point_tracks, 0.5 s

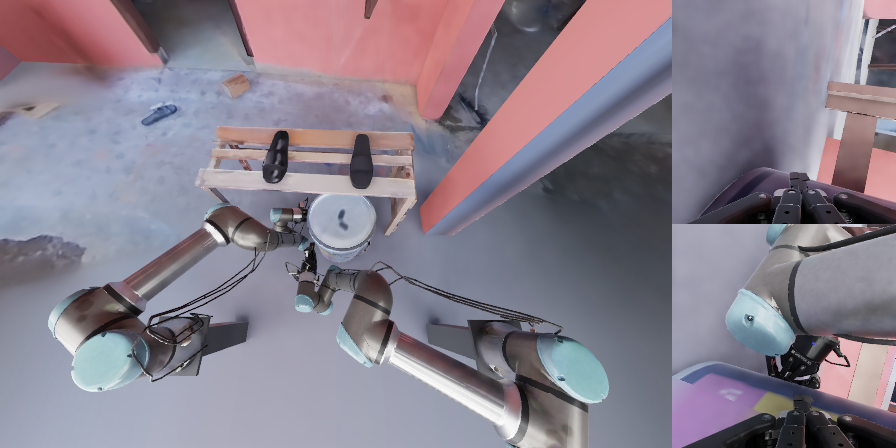R -120 106 1071, 4 -75 66, -23 -65 -73, 0. L -47 -46 1237, 90 1 43, 36 -58 -73, 0. Camera 1178, -1 -38 -92
0: (309.4, 265.7, 0.992)
1: (313.0, 246.0, 1.079)
2: (311.8, 243.8, 1.064)
10: (308.5, 215.6, 1.185)
11: (328.6, 215.2, 1.230)
12: (327.5, 217.3, 1.244)

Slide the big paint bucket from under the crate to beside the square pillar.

0: (307.0, 264.5, 0.962)
1: (310.8, 243.9, 1.046)
2: (309.6, 241.6, 1.031)
10: (307.7, 212.4, 1.197)
11: (327.8, 213.7, 1.238)
12: (326.7, 215.8, 1.252)
